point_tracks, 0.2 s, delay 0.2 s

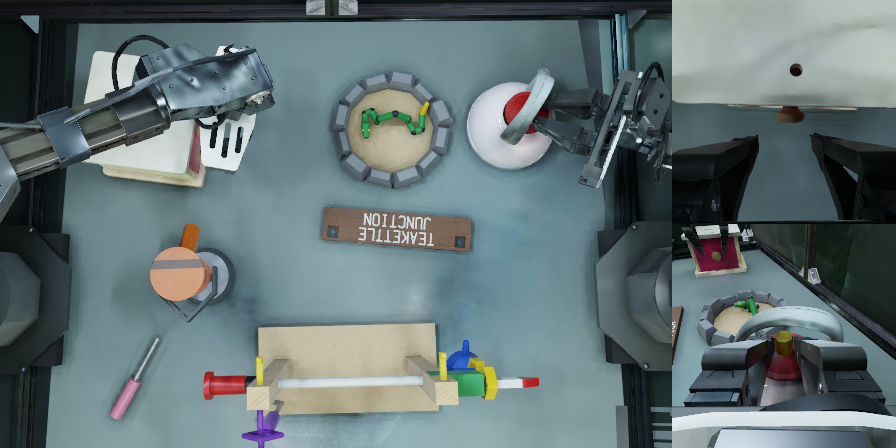R 267 -151 787, -89 -33 31, 39 -91 13, 15. L -157 -125 805, -34 10 94, 11 -98 14, 41. Camera 858, 0 -12 -99
0: (630.2, 137.1, 0.749)
1: (531.6, 123.0, 0.785)
2: (540.7, 99.5, 0.790)
10: (236.8, 107.9, 0.692)
11: (224.0, 111.2, 0.809)
12: (217.9, 154.0, 0.801)

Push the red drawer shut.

0: (626.2, 137.5, 0.753)
1: (530.2, 118.4, 0.790)
2: (535.3, 105.2, 0.792)
10: (243.0, 129.8, 0.659)
11: (235.2, 148.9, 0.779)
12: (229.7, 192.3, 0.759)
